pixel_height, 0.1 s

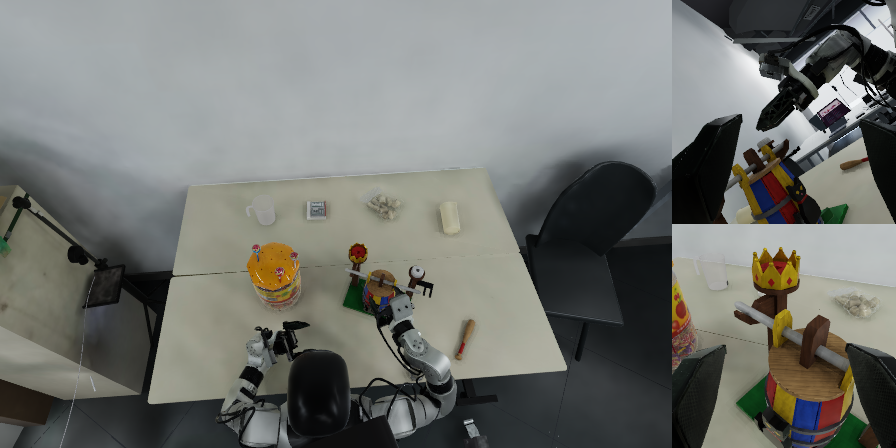R 128 932 413, -37 18 91, 93 0 37, 66. L -65 972 307, 86 -51 -6, 31 61 -73, 66. Camera 1159, 0 82 57, 100 0 0

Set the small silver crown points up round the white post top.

R393305215508495499501 L311339186500500500500
